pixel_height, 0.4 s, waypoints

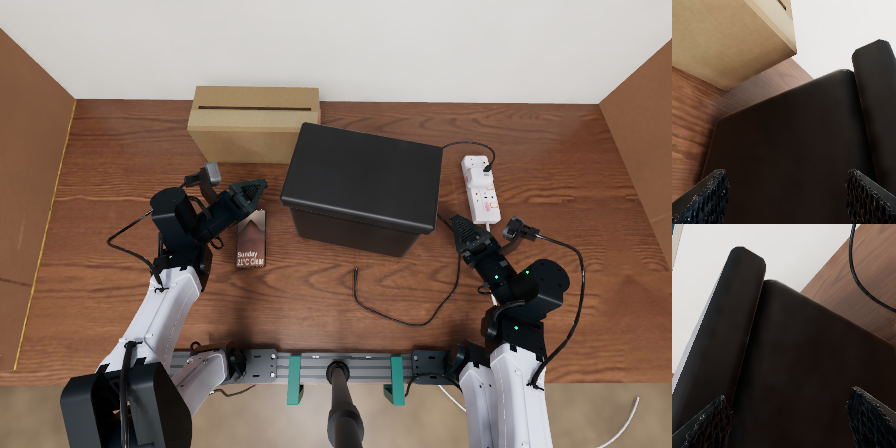R 267 587 227, -37 18 91, 57 82 6, 56. L -166 602 311, 58 29 76, 55 -83 -11, 56. Camera 802, 1 93 36, 100 -2 0

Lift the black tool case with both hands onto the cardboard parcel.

R461212242493489542493 L267165232486518460493
